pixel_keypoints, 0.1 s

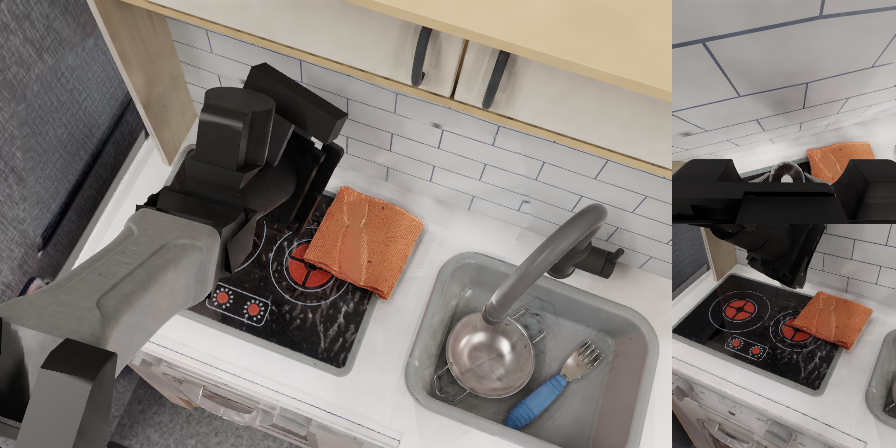R -46 -43 792, 39 -34 86, 82 54 -16, 40. Camera 824, 0 -40 -92

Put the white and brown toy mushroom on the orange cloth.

R400493491448429488463443496
